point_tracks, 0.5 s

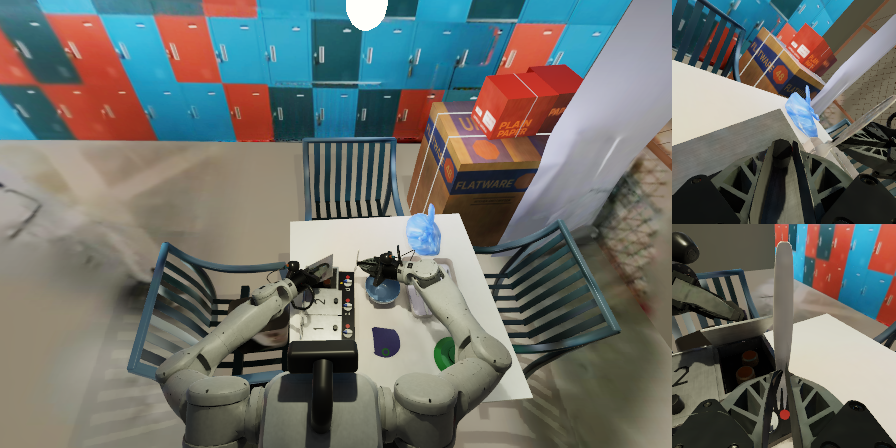R 86 146 1250, -84 -9 54, 44 -69 57, 9. L -40 153 1251, 70 -38 60, 63 -6 -77, 17. Camera 1219, 2 -62 -78
0: (389.4, 269.1, 1.186)
1: (357.7, 266.7, 1.242)
2: (360.9, 260.8, 1.258)
10: (300.0, 281.2, 1.178)
11: (328.2, 265.7, 1.236)
12: (322.0, 265.4, 1.265)

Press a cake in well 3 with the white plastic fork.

0: (389.6, 269.1, 1.186)
1: (358.3, 265.8, 1.244)
2: (360.5, 261.7, 1.256)
10: (313.3, 282.2, 1.181)
11: (335.2, 271.1, 1.271)
12: (330.8, 270.0, 1.281)
